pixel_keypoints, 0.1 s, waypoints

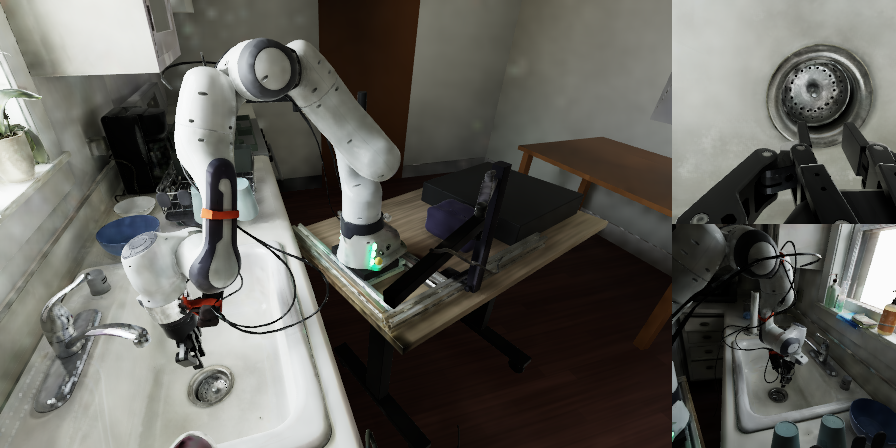R -331 325 833, 12 84 53, 20 50 -84, 30. Camera 605, 0 -86 -51

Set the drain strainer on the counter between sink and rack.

R347659502367697499364720506
